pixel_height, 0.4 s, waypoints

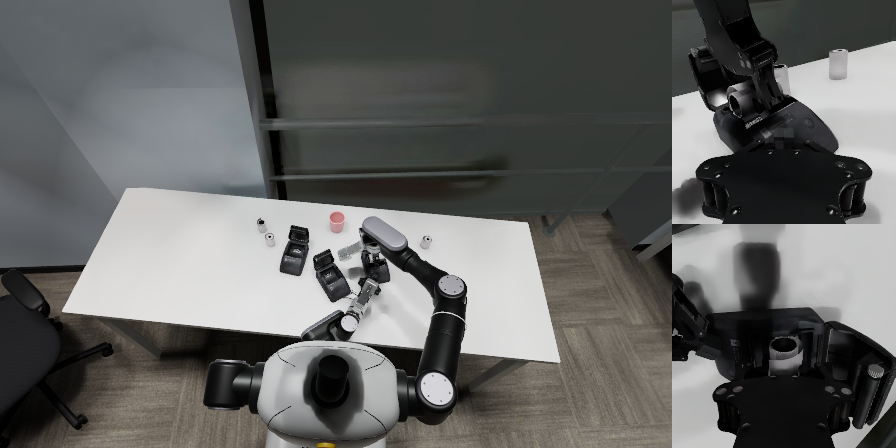R 186 1289 718, 14 97 18, -20 -15 97, 26. L 184 1308 647, 45 19 87, 87 14 -48, 0. Camera 1349, 2 83 56, 100 -3 0

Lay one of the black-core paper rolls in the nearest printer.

R374260046501499492474 L374277038499500501500
